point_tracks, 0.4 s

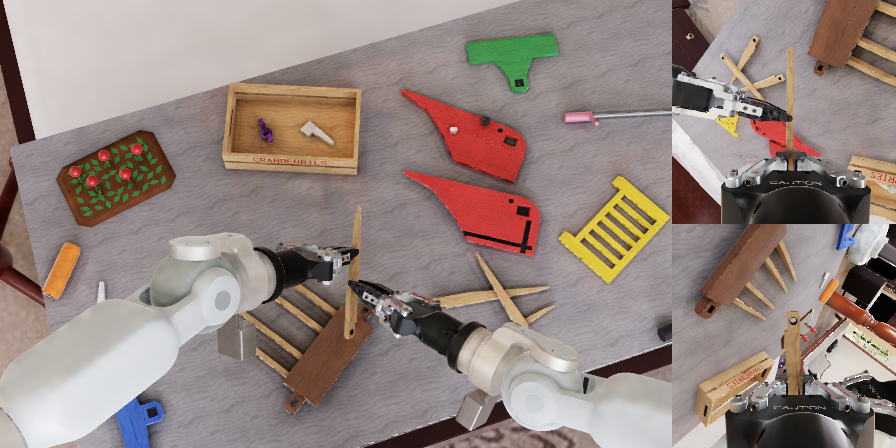R 30 84 1237, -75 -39 54, -61 8 -79, 15. L 22 38 1230, 62 -13 78, -79 -15 60, 7. Camera 1458, 0 -33 -95
0: (427.7, 324.5, 1.173)
1: (365.2, 283.2, 1.251)
2: (350.2, 286.5, 1.223)
10: (294.9, 266.6, 1.136)
11: (344.3, 250.3, 1.238)
12: (360.2, 253.7, 1.221)

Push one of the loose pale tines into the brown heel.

0: (428.5, 324.5, 1.173)
1: (368.4, 282.6, 1.256)
2: (347.9, 287.1, 1.218)
10: (295.7, 268.6, 1.137)
11: (347.2, 253.1, 1.236)
12: (358.8, 255.6, 1.224)
